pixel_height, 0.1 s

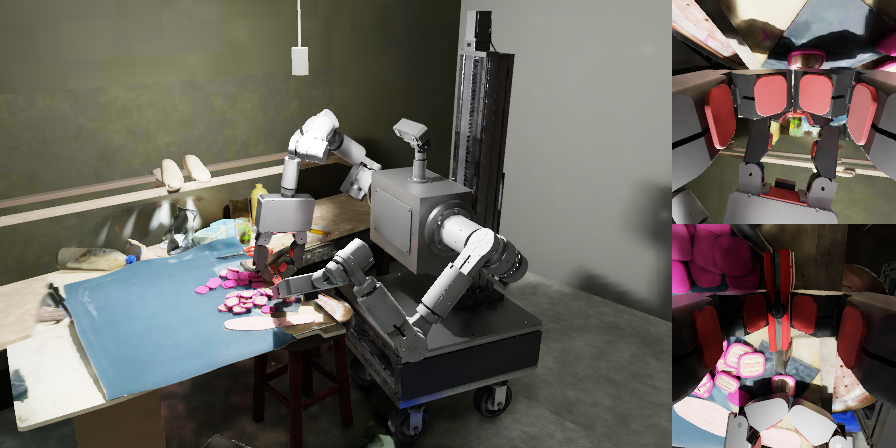R -197 826 1759, -16 99 5, 90 12 41, 3. L -129 826 1664, -29 50 81, -94 0 -34, 1. Base. Camera 855, 0 34 94, 100 0 0

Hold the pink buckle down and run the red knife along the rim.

R276276031499500500497 L295289032500500500499 B500500500
